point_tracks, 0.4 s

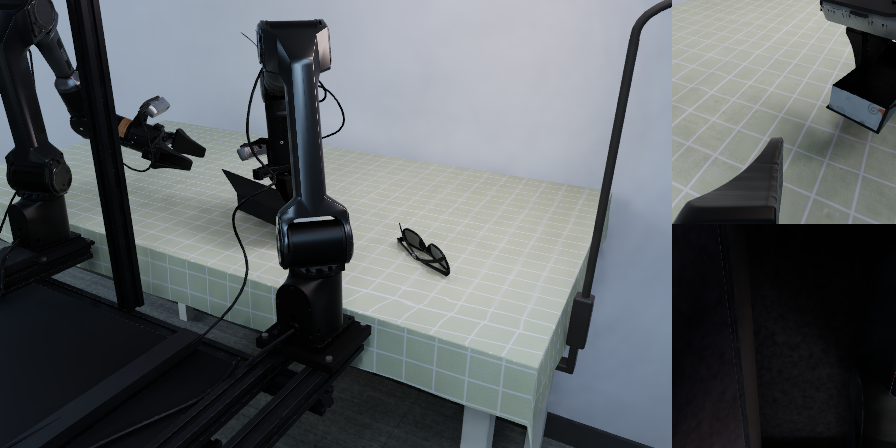R -92 -43 1141, 7 95 32, 70 -27 66, 3. L -293 -138 1196, 93 35 6, -8 38 -92, 85. Camera 462, 0 -92 -39
0: (283.1, 141.2, 1.103)
1: (284.6, 203.4, 1.134)
2: (293.3, 200.6, 1.149)
10: (137.1, 135.9, 1.189)
11: (184.9, 164.3, 1.148)
12: (200.6, 150.1, 1.244)

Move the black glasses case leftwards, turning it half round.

0: (281.5, 137.9, 1.104)
1: (285.4, 199.8, 1.137)
2: (291.9, 196.9, 1.152)
10: (137.1, 136.0, 1.188)
11: (184.8, 164.4, 1.147)
12: (200.6, 150.1, 1.245)
